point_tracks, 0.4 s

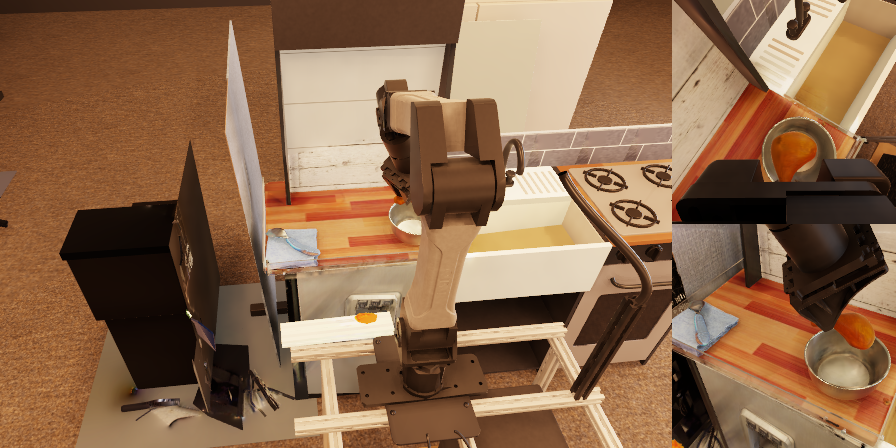R 133 -52 985, 34 37 87, 64 59 -50, 15. Camera 711, 0 -75 -66
0: (388.7, 169.4, 0.881)
1: (397.4, 192.7, 0.994)
2: (409.9, 202.8, 0.976)

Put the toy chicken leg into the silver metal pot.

0: (396.6, 185.7, 0.900)
1: (402.7, 211.3, 1.010)
2: (410.0, 217.0, 1.000)
